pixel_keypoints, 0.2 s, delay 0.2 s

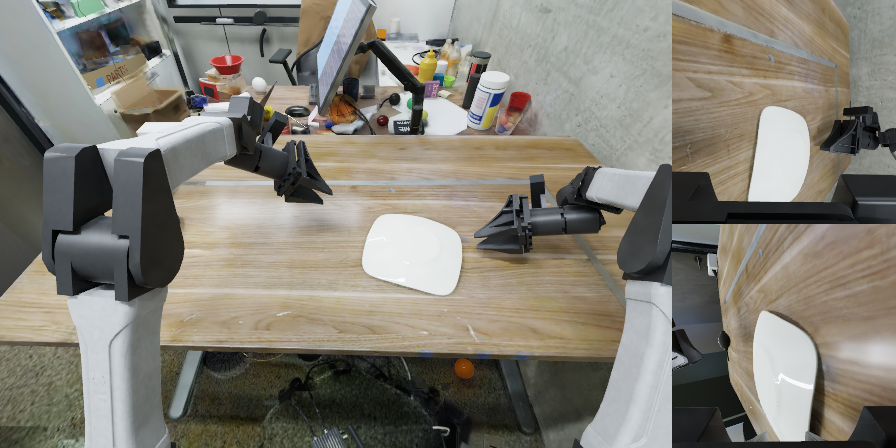R 308 36 632, -85 8 53, 42 70 58, 32. L -27 -57 612, 80 20 56, 58 -49 -65, 32. Camera 542, -1 -69 -73

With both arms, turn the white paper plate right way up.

R714521500643514503646536497 L459470602517478563504502567
